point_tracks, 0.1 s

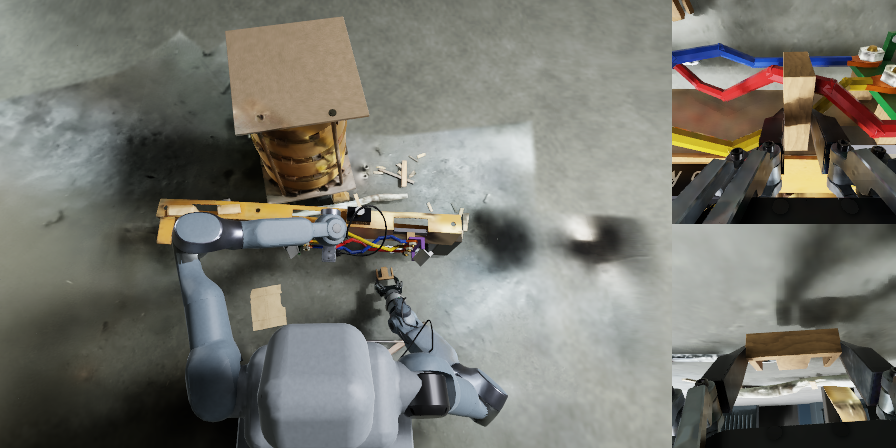R 214 232 1524, -9 -41 91, -99 10 -5, 72. L -18 53 1285, 0 12 99, -100 -4 1, 20. Camera 1546, 1 -36 -93
0: (391.8, 293.8, 1.415)
1: (395.8, 276.4, 1.526)
2: (374.9, 278.7, 1.521)
10: (330.4, 235.6, 1.166)
11: (325.6, 238.2, 1.286)
12: (336.5, 238.7, 1.285)

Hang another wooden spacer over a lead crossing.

0: (392.1, 294.2, 1.414)
1: (394.6, 277.0, 1.525)
2: (376.7, 279.0, 1.521)
10: (330.4, 235.8, 1.166)
11: (327.4, 238.4, 1.286)
12: (334.6, 238.7, 1.285)
